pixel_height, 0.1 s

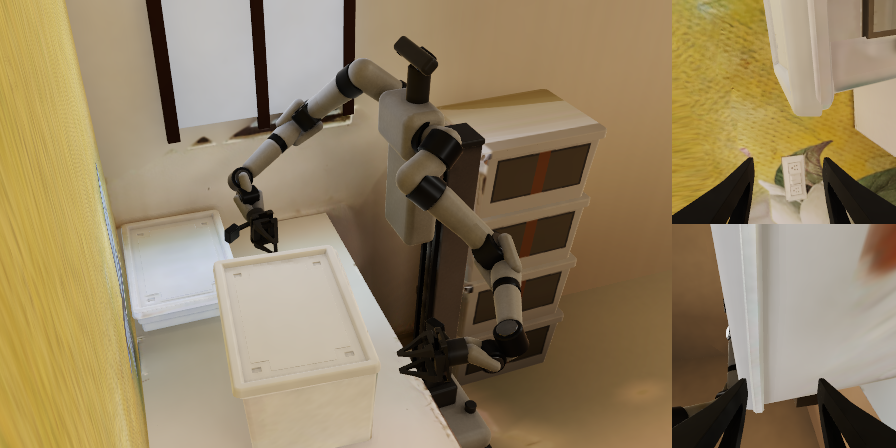R -169 1125 1536, 46 18 -87, -9 98 16, 44. L 144 1078 1058, -98 13 -12, 14 99 -10, 44. Camera 1381, 0 56 83, 100 0 0

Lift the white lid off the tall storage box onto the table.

R275245261496500497501 L403363299503499502501
